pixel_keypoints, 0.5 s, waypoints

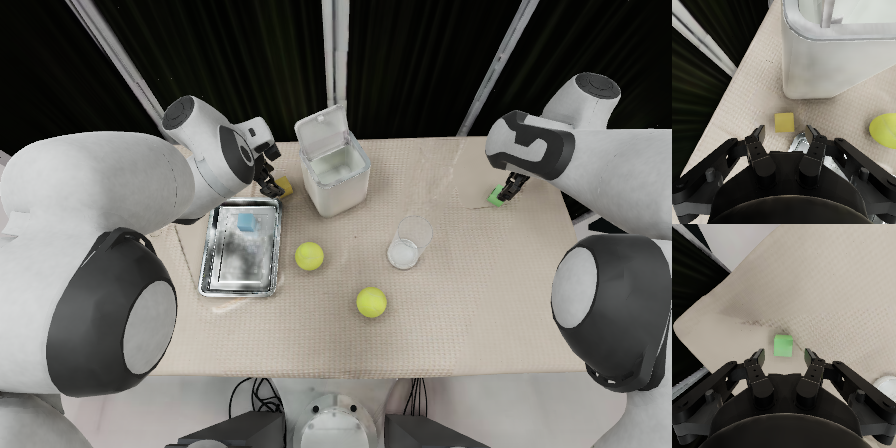R 418 -93 876, 1 39 92, -56 76 -32, 64. L -154 -109 897, 33 23 92, 43 83 -36, 64. Camera 853, -1 -39 -92

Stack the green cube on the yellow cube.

R696402499679422500664463498 L422422548454466544438425544
